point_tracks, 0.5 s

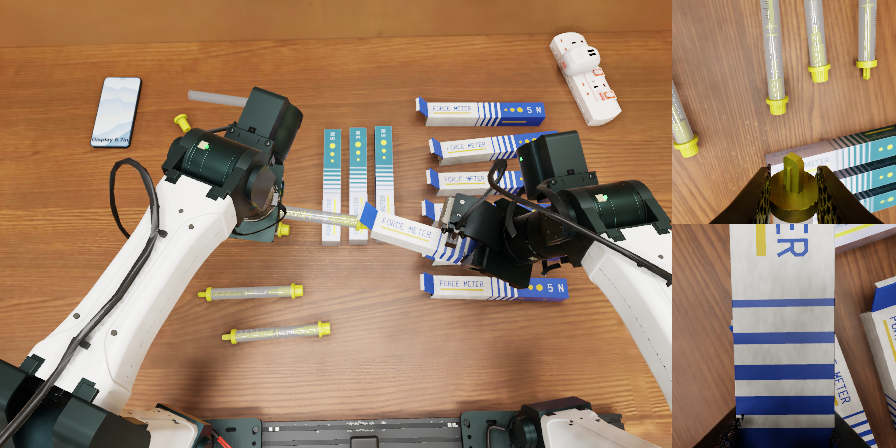R 195 43 674, -32 22 92, 30 -90 32, 32. L -108 -22 676, -6 10 99, 13 -99 10, 21. Camera 801, -1 -34 -94
0: (532.3, 237.5, 0.563)
1: (469.6, 270.9, 0.666)
2: (477.2, 237.4, 0.682)
10: (249.8, 195.0, 0.557)
11: (262.3, 194.2, 0.678)
12: (258.1, 222.5, 0.674)

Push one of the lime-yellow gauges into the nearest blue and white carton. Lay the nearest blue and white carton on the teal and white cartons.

0: (532.4, 237.6, 0.563)
1: (469.8, 270.3, 0.666)
2: (477.1, 238.1, 0.682)
10: (263.8, 200.8, 0.552)
11: (269.6, 203.4, 0.672)
12: (267.8, 217.4, 0.670)
